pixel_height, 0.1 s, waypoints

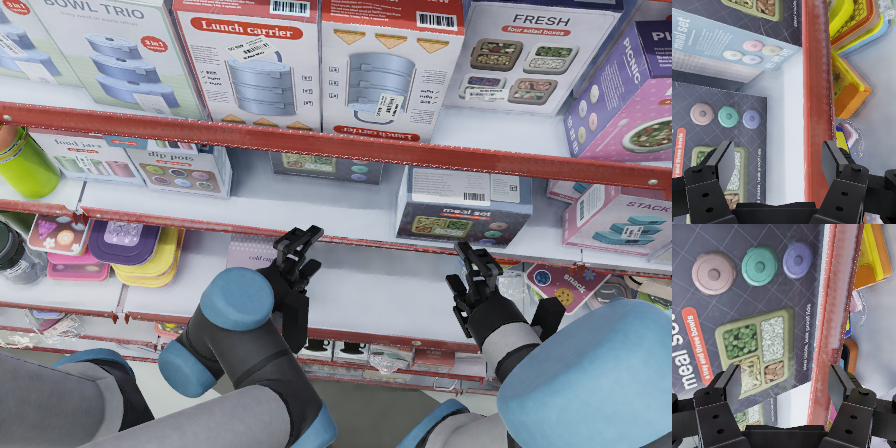R 207 889 292, -26 47 84, -6 86 -50, 60. L -19 893 318, 53 45 71, -5 86 -51, 60. Camera 1291, 2 93 38, 100 -2 0

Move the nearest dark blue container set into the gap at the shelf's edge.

R541263423508497499501 L381249420509500498500
